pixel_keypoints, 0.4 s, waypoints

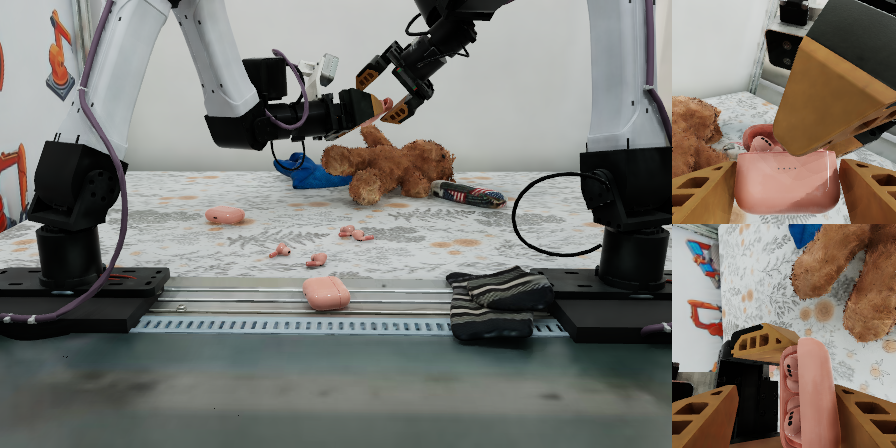R 63 -203 992, -69 53 49, 68 71 19, 53. L 53 -184 995, 92 -15 37, 36 -9 -93, 60. Camera 263, 0 -96 -27

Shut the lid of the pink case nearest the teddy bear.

R599218495529266498558315497 L464349501540333506523349497
